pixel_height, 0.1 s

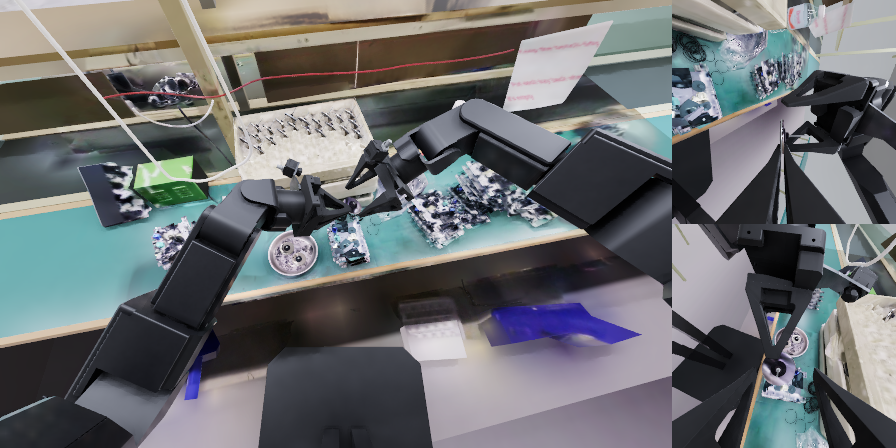R 40 404 290, -77 59 -24, -35 -7 93, 65. L 12 402 265, 87 42 23, 42 -91 9, 3. Base. Camera 647, -1 87 50, 100 1 0

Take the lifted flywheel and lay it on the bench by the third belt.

R356204236498499500501 L344209245500500500497 B500500500
